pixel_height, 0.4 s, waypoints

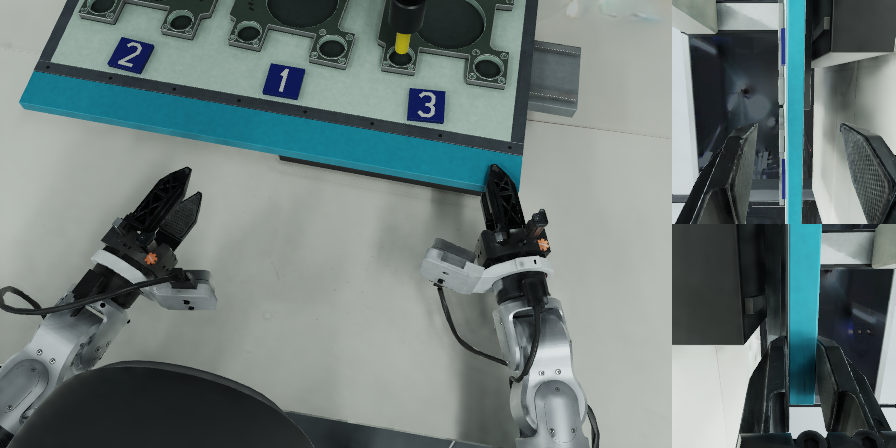R 159 569 295, -11 2 99, 0 -100 2, 14. L -147 567 282, 51 1 86, -1 100 -1, 47. Camera 682, 0 92 40, 100 0 0

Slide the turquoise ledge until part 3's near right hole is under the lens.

R449174115501499500488 L188190114500500500500
